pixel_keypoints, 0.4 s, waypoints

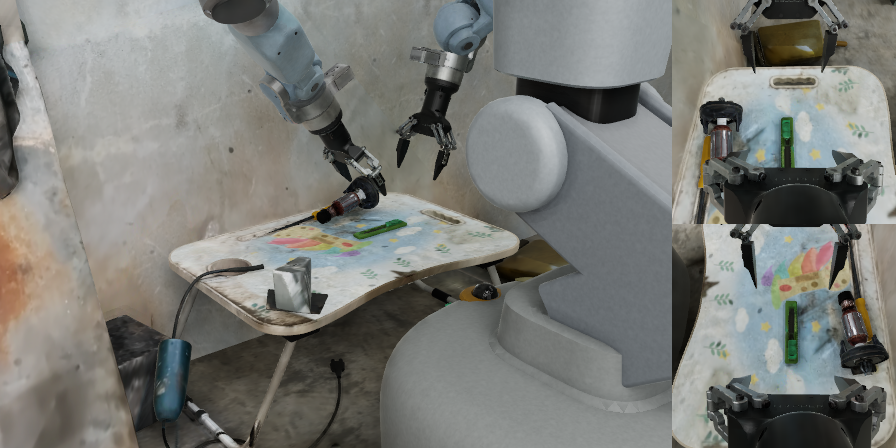R 159 -100 1565, -26 95 14, -62 -28 73, 102. L 62 -68 1497, 45 64 62, 60 29 -74, 103. Camera 581, 0 -93 -37

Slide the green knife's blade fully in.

R595337500601435498557413501 L504381500554460499511434501
